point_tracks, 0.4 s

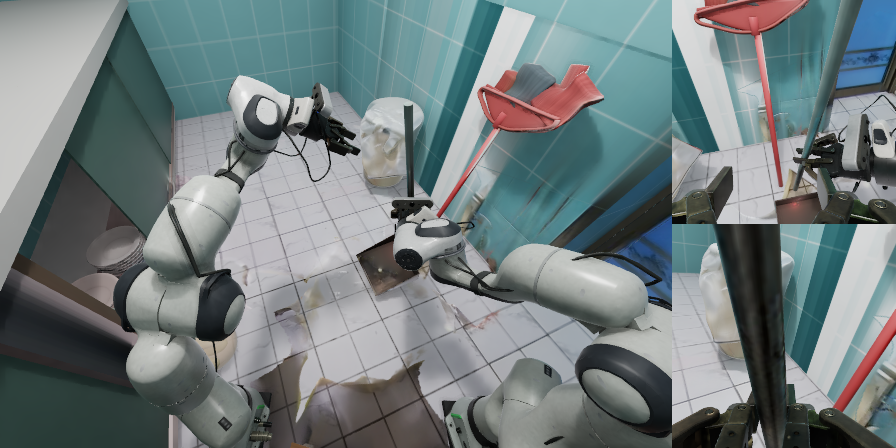R 277 -66 975, 27 -45 85, 96 4 -29, 23. L 57 -237 786, 85 23 47, 13 77 -62, 72. Camera 1122, 0 -64 -77
0: (410.0, 220.3, 0.873)
1: (405.2, 205.9, 0.982)
2: (417.3, 206.1, 0.969)
10: (319.7, 128.1, 0.730)
11: (358.1, 153.7, 0.757)
12: (352.7, 135.6, 0.814)

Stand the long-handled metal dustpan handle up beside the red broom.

0: (460.9, 233.3, 0.836)
1: (451.8, 218.1, 0.943)
2: (457.9, 217.9, 0.938)
10: (284.8, 123.3, 0.721)
11: (324.9, 149.6, 0.746)
12: (322.1, 131.9, 0.804)
